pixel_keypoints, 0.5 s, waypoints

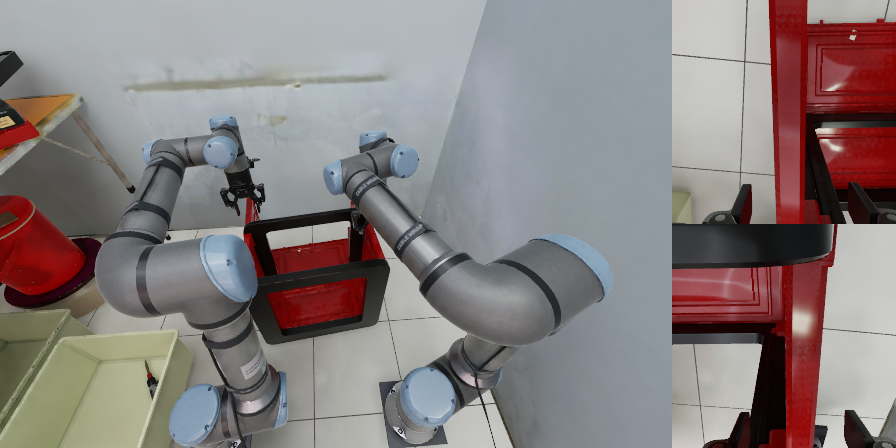R 123 42 870, 8 89 45, 98 -14 11, 66. L -307 -43 955, 5 80 60, 98 -14 11, 68. Camera 1062, -1 -68 -73

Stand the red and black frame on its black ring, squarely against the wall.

R537483519527535519548530516 L406451522424492519405496521
